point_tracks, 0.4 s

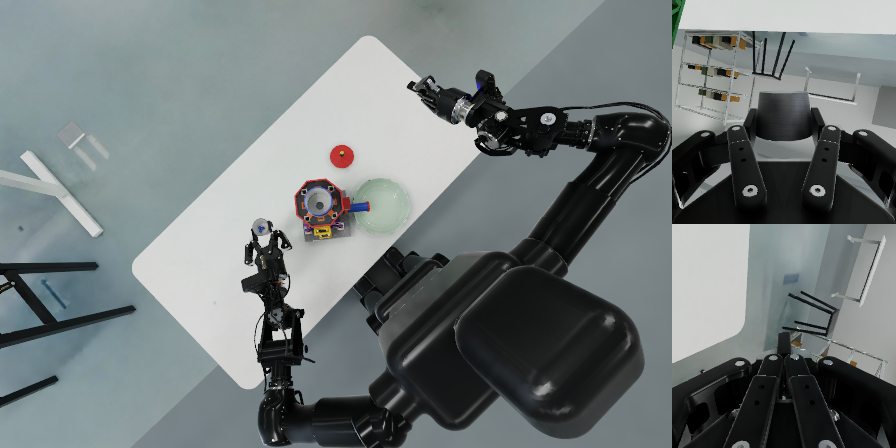R 201 -363 898, -59 -58 57, -47 -33 -82, 0. L -213 12 988, -29 -86 43, -91 39 16, 51. Camera 1173, -1 -10 -99
0: (447.9, 103.2, 0.830)
1: (413.6, 88.5, 0.906)
2: (411.5, 83.5, 0.890)
10: (270.9, 265.8, 0.936)
11: (251.5, 232.8, 0.993)
12: (273.1, 223.3, 0.982)

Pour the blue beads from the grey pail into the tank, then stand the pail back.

0: (447.9, 103.3, 0.830)
1: (413.6, 88.5, 0.906)
2: (411.5, 83.5, 0.890)
10: (273.9, 263.0, 0.843)
11: (264.2, 222.1, 0.899)
12: (275.1, 218.9, 0.894)
